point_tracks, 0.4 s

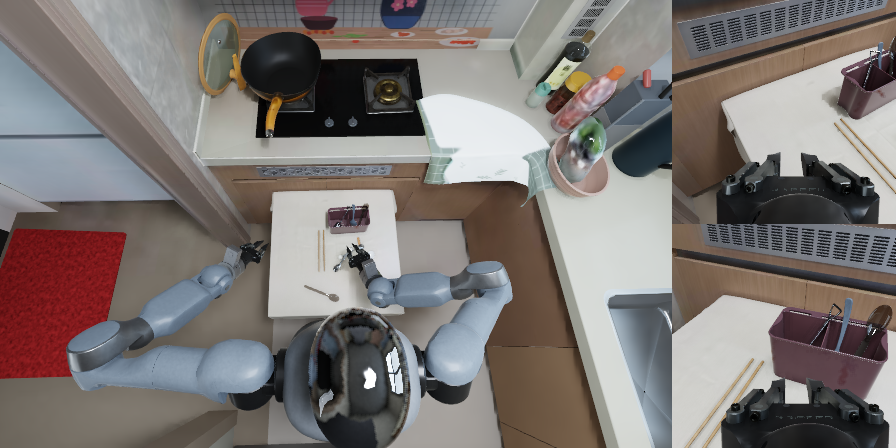R 60 95 1327, -34 -49 80, 91 -38 15, 23. L -288 78 1251, 33 -34 88, 88 44 -16, 23. Camera 1416, 1 -35 -94
0: (361.2, 262.8, 1.231)
1: (345.4, 248.1, 1.324)
2: (354.4, 244.2, 1.330)
10: (247.4, 256.2, 1.145)
11: (269.2, 245.8, 1.248)
12: (260.2, 241.0, 1.254)

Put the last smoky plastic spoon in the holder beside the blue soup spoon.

0: (360.0, 273.1, 1.221)
1: (342.5, 260.7, 1.315)
2: (351.2, 255.6, 1.324)
10: (247.4, 256.2, 1.145)
11: (269.2, 245.9, 1.248)
12: (260.1, 241.0, 1.255)
